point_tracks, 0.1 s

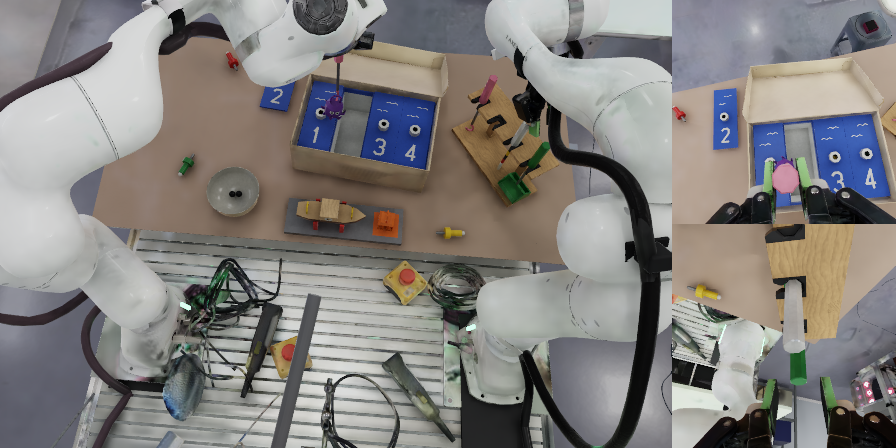R 423 -201 1058, 21 73 65, 88 -43 21, 41. L 6 -347 985, 7 -20 98, 98 18 -3, 19. Camera 1162, 1 -37 -93
0: (546.3, 71.4, 0.980)
1: (531.0, 131.5, 1.051)
2: (554.6, 119.8, 1.064)
10: (334.5, 32.0, 0.868)
11: (349.0, 43.6, 0.985)
12: (329.0, 40.2, 0.986)

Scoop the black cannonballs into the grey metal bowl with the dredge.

0: (546.1, 71.4, 0.980)
1: (531.0, 131.4, 1.051)
2: (554.4, 119.9, 1.064)
10: (341.7, 32.5, 0.869)
11: (350.4, 42.7, 0.985)
12: (339.9, 40.9, 0.986)
